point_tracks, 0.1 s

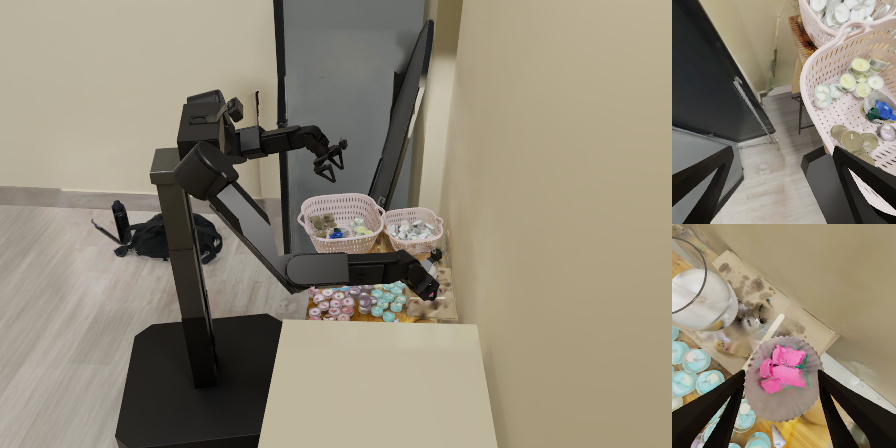R 269 201 1788, 44 53 72, 56 46 -68, 70. L 4 -190 2214, 54 78 32, -30 54 -79, 99. Camera 1255, 0 -83 -56
0: (411.5, 271.7, 1.701)
1: (415.4, 282.7, 1.819)
2: (435.4, 298.9, 1.757)
10: (319.2, 146.9, 2.176)
11: (332.1, 180.8, 2.167)
12: (341.6, 165.9, 2.261)

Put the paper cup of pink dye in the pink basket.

0: (402.3, 260.0, 1.714)
1: (408.0, 271.2, 1.830)
2: (426.3, 285.6, 1.773)
10: (319.2, 146.9, 2.176)
11: (332.1, 180.9, 2.167)
12: (341.6, 165.9, 2.261)
